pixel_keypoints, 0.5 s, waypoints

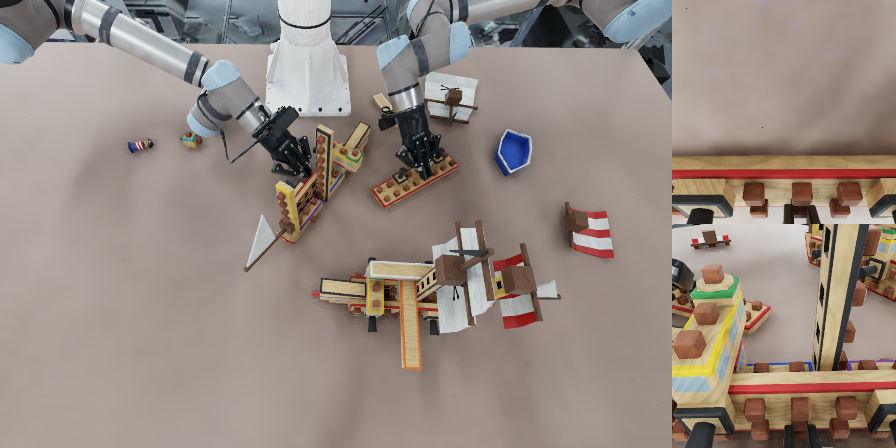R -69 -127 807, 63 65 42, -54 76 -37, 13. L 237 -135 813, 35 85 39, 85 -46 26, 13. Camera 704, 5 -42 -91

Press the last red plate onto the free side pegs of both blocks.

R442377500477424497472432503 L587348380587415428582420428
